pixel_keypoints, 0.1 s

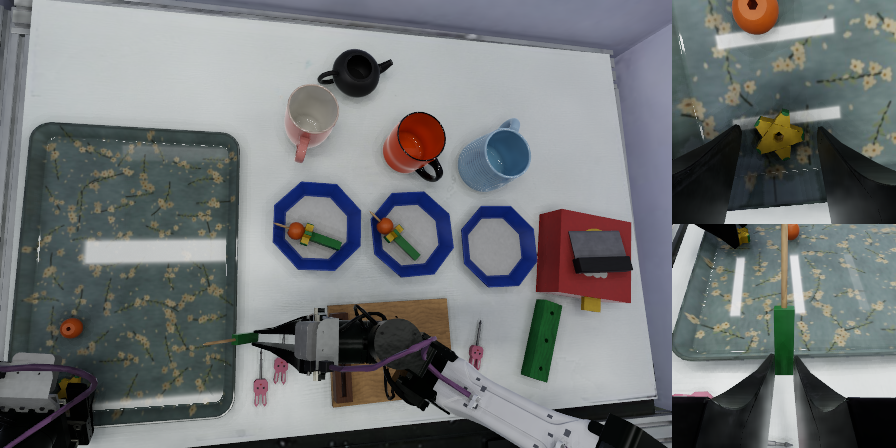R -106 163 603, -100 -3 -6, 2 -99 16, 13. L -375 229 589, -10 -52 85, 98 11 19, 56. Camera 708, 21 -15 -97

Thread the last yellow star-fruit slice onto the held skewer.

R509671500426681502427659498 L188867501261746500205743501
